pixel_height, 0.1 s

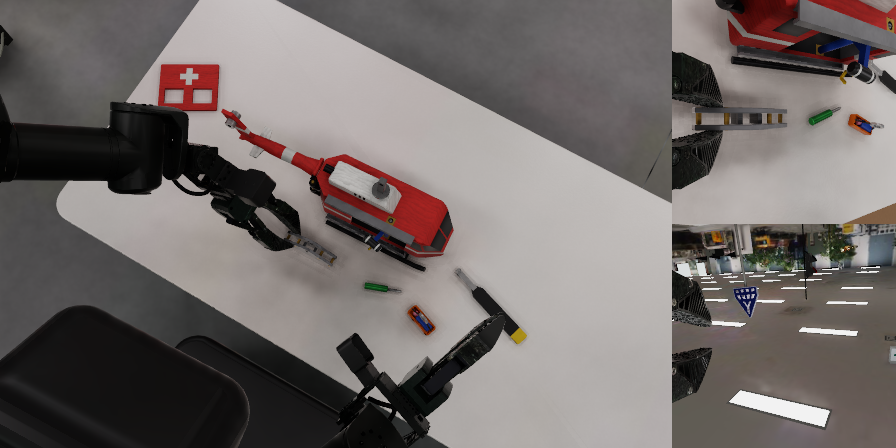R 229 903 105, 70 -39 60, -26 -92 -29, 21. L -77 1136 282, 58 75 -33, -48 0 -88, 20. Camera 1179, 0 97 26, 100 0 0

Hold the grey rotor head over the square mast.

R501322276500500500501 L292235060500500499480
